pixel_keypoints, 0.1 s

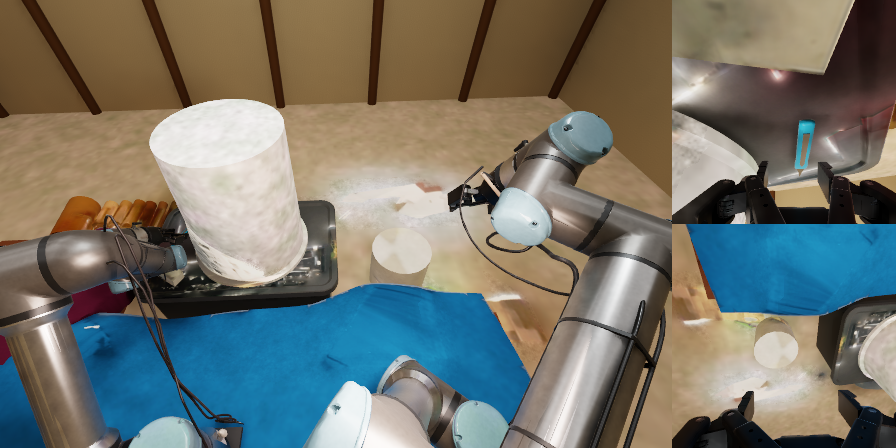R 307 -35 729, -10 27 96, -99 -5 -9, 88. L -600 37 1211, 27 -6 96, -93 -28 24, 56. Camera 945, -2 -68 -73

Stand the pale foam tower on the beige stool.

R630415617608459589584447581 L310525438332514442344525447
